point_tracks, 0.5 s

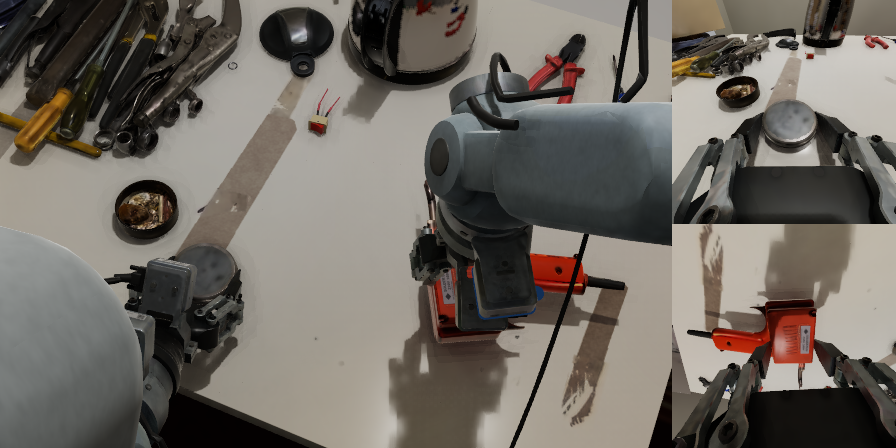R 121 51 1035, 1 32 95, -100 10 -2, 58. L -135 46 1106, 20 -48 85, 97 19 -12, 69. Camera 952, 0 -56 -83
0: (475.4, 239.5, 0.921)
1: (501.9, 273.5, 1.035)
2: (421.7, 281.3, 1.034)
10: (165.7, 335.3, 1.003)
11: (246.7, 277.4, 1.100)
12: (163.4, 260.5, 1.111)

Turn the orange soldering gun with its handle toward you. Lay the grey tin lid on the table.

0: (478.5, 225.9, 0.920)
1: (498.7, 275.0, 1.029)
2: (437.2, 259.2, 1.037)
10: (165.6, 336.4, 1.003)
11: (241.5, 277.8, 1.101)
12: (168.7, 263.0, 1.111)
